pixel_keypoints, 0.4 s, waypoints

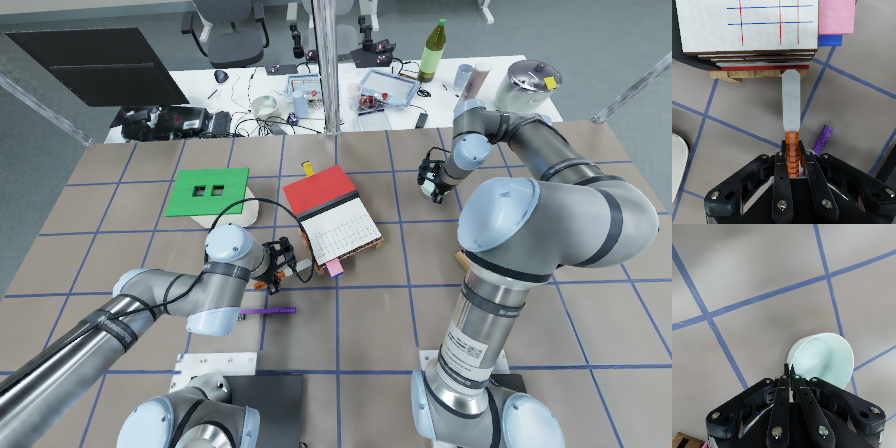R 368 -113 864, 11 23 97, 31 -93 19, 3. L -185 163 707, 5 42 91, 43 81 -40, 21. Camera 810, -5 -42 -91

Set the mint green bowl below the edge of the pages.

R610434492598456494598452491 L427565499441583506439574494
